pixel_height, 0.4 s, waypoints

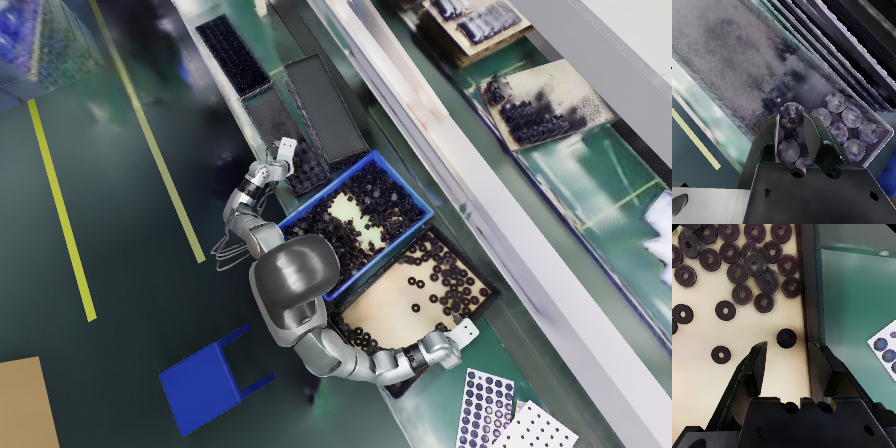R 330 937 -83, 33 91 23, 57 0 -82, 45. L -152 934 485, 19 79 59, 96 -1 -28, 27. Camera 984, 0 96 27, 100 0 0

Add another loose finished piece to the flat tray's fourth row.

R446333048500500501501 L294164040499500501485
